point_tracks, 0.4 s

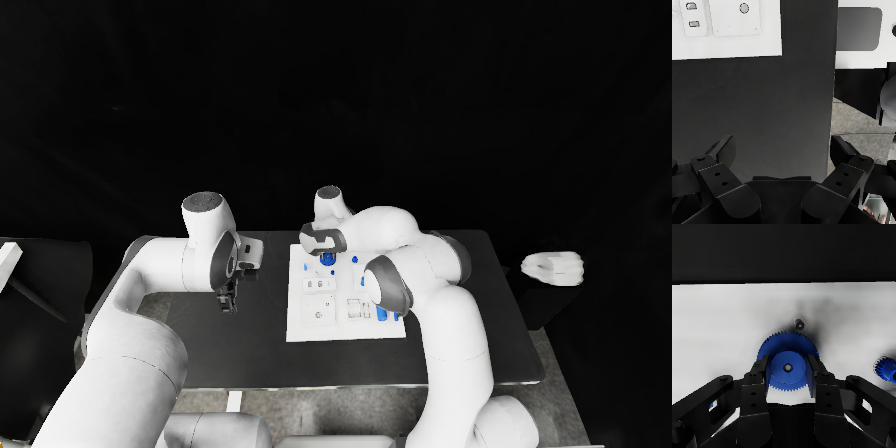R -30 113 1291, -2 64 77, 100 -2 4, 31. L -251 175 878, -3 66 75, 1 75 -66, 85. Camera 1093, 2 -65 -76
0: (328.2, 234.8, 1.199)
1: (321.0, 254.8, 1.290)
2: (334.9, 254.5, 1.293)
10: (226.2, 266.5, 0.788)
11: (232.0, 312.9, 0.843)
12: (239.6, 276.0, 0.913)

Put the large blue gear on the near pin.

0: (328.2, 234.8, 1.199)
1: (319.2, 254.8, 1.290)
2: (336.7, 254.5, 1.293)
